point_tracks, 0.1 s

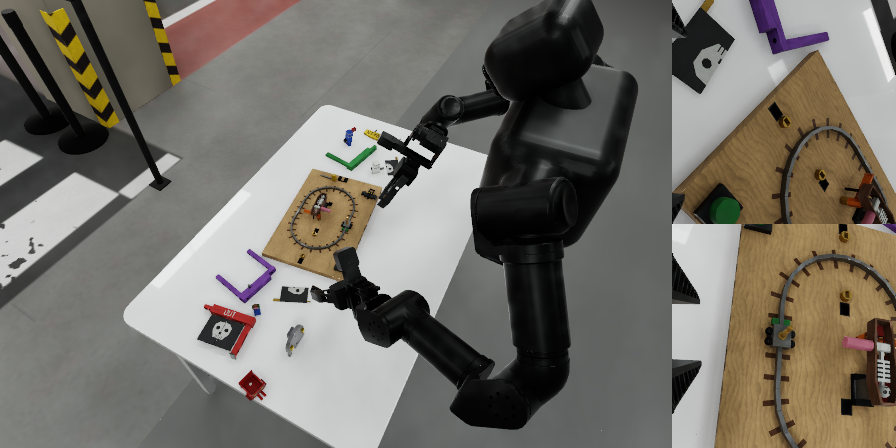R 142 -68 1281, -50 68 55, 20 -52 83, 37. L -26 160 1139, -43 -8 90, 86 -33 38, 90. Camera 1082, 0 -63 -78
0: (403.7, 173.9, 1.216)
1: (380.3, 206.8, 1.258)
2: (382.2, 198.1, 1.305)
10: (346.3, 291.3, 1.031)
11: (343.7, 274.1, 1.160)
12: (309.3, 289.1, 1.117)

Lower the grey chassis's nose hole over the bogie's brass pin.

0: (403.7, 173.9, 1.215)
1: (380.3, 206.8, 1.257)
2: (382.2, 198.1, 1.304)
10: (347.0, 301.8, 1.021)
11: (340.3, 282.5, 1.149)
12: (307.6, 301.1, 1.101)
